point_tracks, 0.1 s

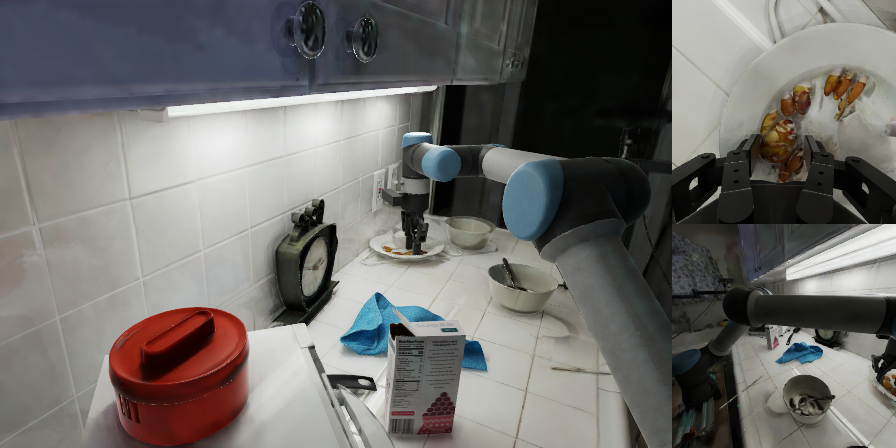R 211 61 1182, 2 95 31, -22 -30 93, 41. Camera 500, 2 -94 -34
0: (414.8, 203.9, 1.145)
1: (417.5, 250.2, 1.154)
2: (408.9, 242.6, 1.210)

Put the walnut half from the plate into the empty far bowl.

0: (414.5, 204.7, 1.148)
1: (417.2, 251.0, 1.157)
2: (408.6, 243.2, 1.214)
